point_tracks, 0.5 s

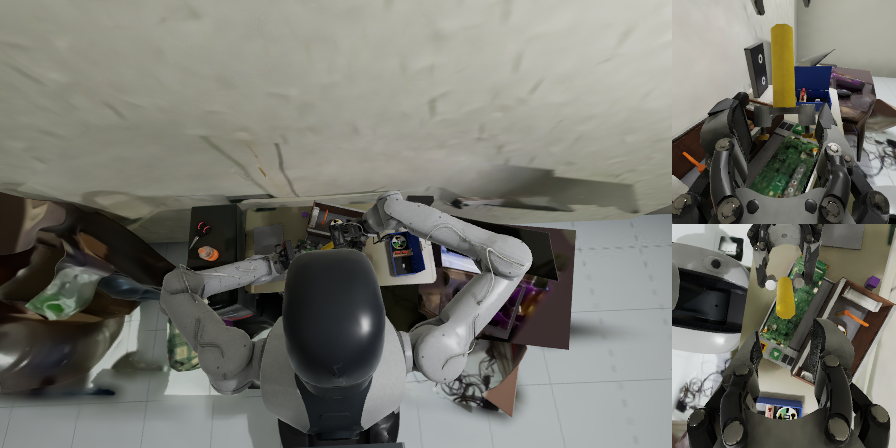R 18 57 1071, -61 40 68, -28 -92 28, 45. L -58 103 1151, 95 -29 -6, 27 93 -27, 58. Camera 1280, -2 -31 -95
0: (364.7, 226.8, 0.989)
1: (344.0, 249.3, 1.062)
2: (338.6, 231.7, 1.080)
10: (289.9, 261.0, 1.158)
11: (323.1, 261.8, 1.140)
12: (317.7, 241.8, 1.161)

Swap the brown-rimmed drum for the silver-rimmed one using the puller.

0: (359.5, 229.0, 1.001)
1: (339.7, 251.3, 1.074)
2: (334.3, 233.7, 1.093)
10: (290.1, 261.1, 1.158)
11: (321.9, 256.7, 1.145)
12: (319.3, 247.0, 1.156)
